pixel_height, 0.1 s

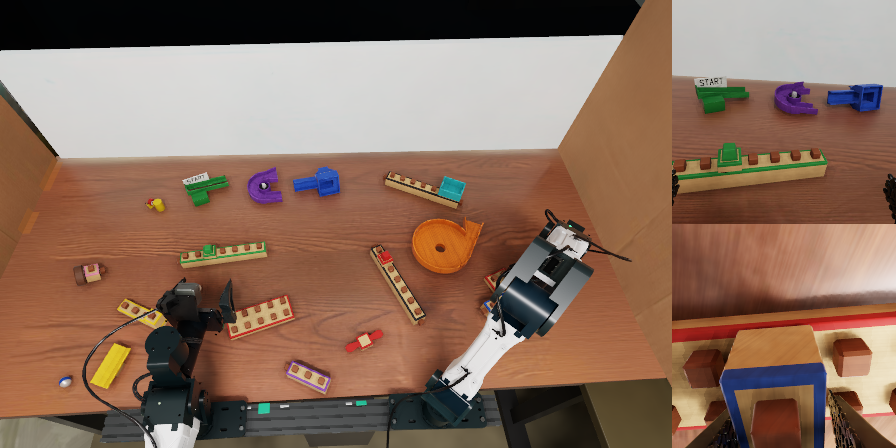R 447 925 418, -5 100 -4, 44 -1 -90, 42. L -277 794 379, 9 10 99, 99 -8 -8, 103. Camera 964, 0 83 56, 100 0 0

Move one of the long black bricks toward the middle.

R524284085505497497499 L206286171
